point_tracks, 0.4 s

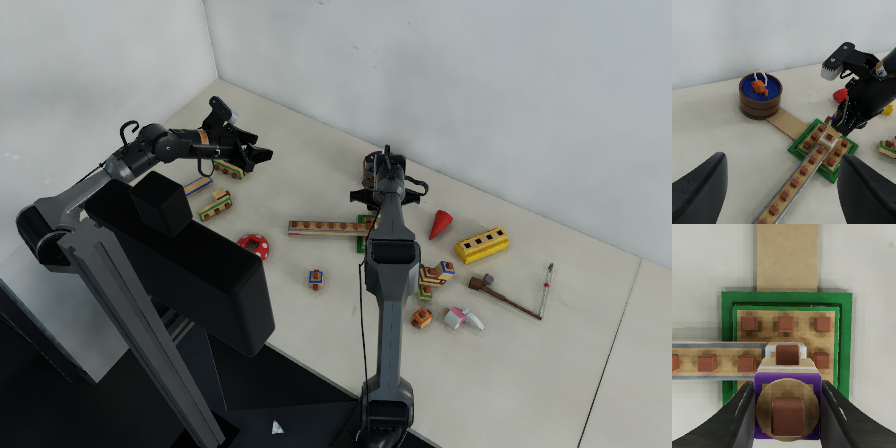R 115 -36 1362, 1 38 92, 100 4 -3, 31. L -163 -163 1173, 74 -6 67, 56 60 -57, 57. Camera 1176, -1 -61 -79
0: (386.3, 187.7, 1.251)
1: (372.6, 208.8, 1.363)
2: (393.3, 209.6, 1.361)
10: (208.2, 144.5, 1.092)
11: (267.8, 156.5, 1.151)
12: (250.2, 137.5, 1.194)

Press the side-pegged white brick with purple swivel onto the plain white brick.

0: (386.0, 189.6, 1.259)
1: (378.6, 210.8, 1.370)
2: (386.7, 211.1, 1.369)
10: (208.2, 144.6, 1.092)
11: (267.9, 156.7, 1.150)
12: (250.1, 137.4, 1.195)
